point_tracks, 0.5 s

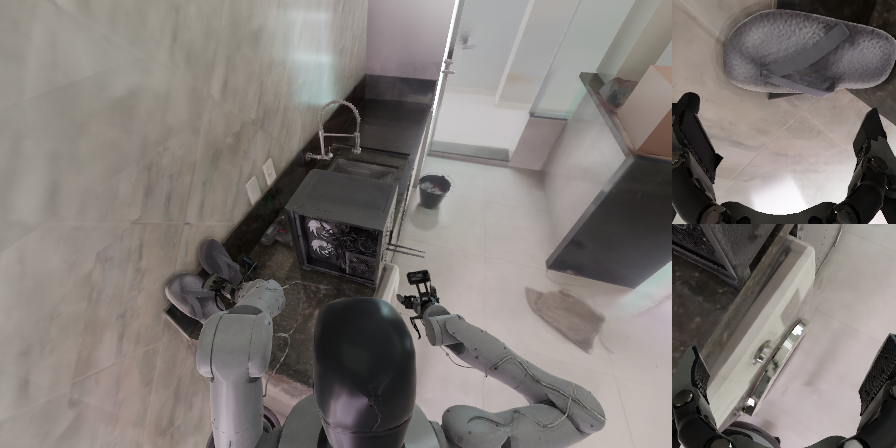R 282 251 1038, -12 -19 97, 99 -14 9, 120. L -394 222 967, -78 4 62, 51 62 60, 107. Camera 1103, -4 -70 -71
0: (427.8, 308.8, 0.921)
1: (395.0, 296.0, 1.032)
2: (431.9, 289.9, 1.045)
10: (239.9, 293.6, 0.892)
11: (233.1, 298.2, 1.005)
12: (204.8, 280.3, 0.928)

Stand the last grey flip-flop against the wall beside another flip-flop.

done
